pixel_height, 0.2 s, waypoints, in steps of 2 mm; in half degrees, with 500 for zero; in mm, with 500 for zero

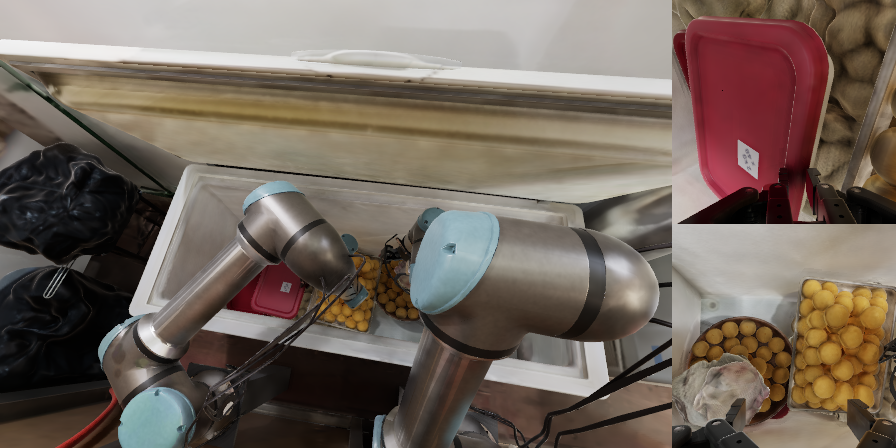R 143 986 252, -16 98 -8, -97 -15 17, 87. L -206 1207 230, -59 75 -31, 81 58 -14, 20. Camera 1456, -6 92 38, 100 7 0

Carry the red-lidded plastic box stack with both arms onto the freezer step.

R400264235500500500501 L306285124499499500518
